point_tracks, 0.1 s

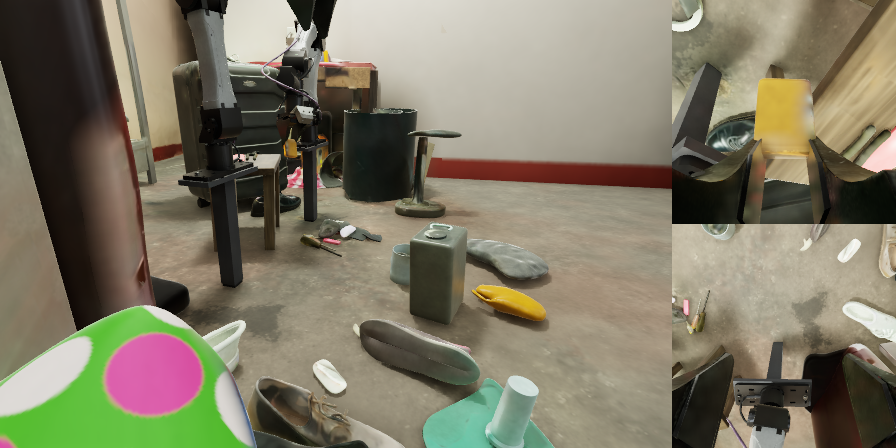R -35 -368 673, 44 88 17, -31 33 -89, 87. L -156 -271 1215, -3 99 15, -83 6 -55, 29. Camera 490, 0 -94 -34
0: (286.8, -39.5, 0.652)
1: (326.6, 29.8, 0.720)
2: (306.0, 20.4, 0.625)
10: (289.6, 105.8, 1.197)
11: (282.6, 142.5, 1.201)
12: (295.9, 143.5, 1.228)

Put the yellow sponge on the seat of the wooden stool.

0: (286.7, -39.5, 0.652)
1: (326.5, 29.7, 0.721)
2: (306.0, 20.3, 0.625)
10: (281.9, 101.3, 1.223)
11: (281.4, 136.9, 1.222)
12: (287.1, 137.1, 1.231)
